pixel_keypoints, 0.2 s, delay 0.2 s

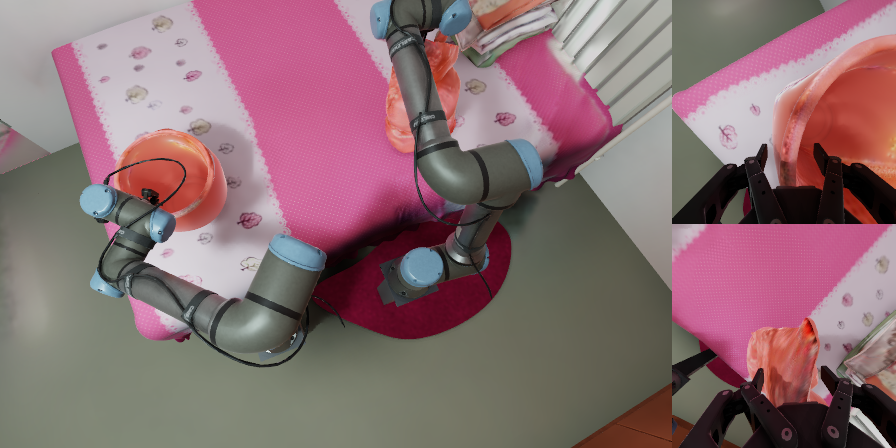R 247 -533 1101, 4 20 98, 32 -93 18, 88. L -552 -23 1110, -8 9 99, 11 -99 10, 70. Camera 1296, 0 -29 -96

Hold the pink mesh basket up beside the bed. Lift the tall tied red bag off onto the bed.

R588199504577253508582232499 L306482504324483501322497506
